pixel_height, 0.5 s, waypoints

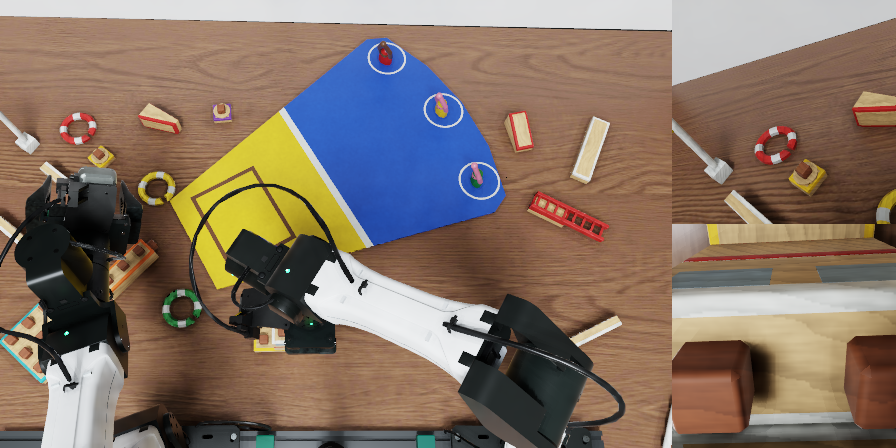R -10 826 162, 2 100 -2, -2 2 100, 63. L -313 708 318, -23 29 93, 92 39 10, 87. Camera 893, 3 93 36, 100 -3 0

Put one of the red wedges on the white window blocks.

R313321071500500500517 L117137106470557471504
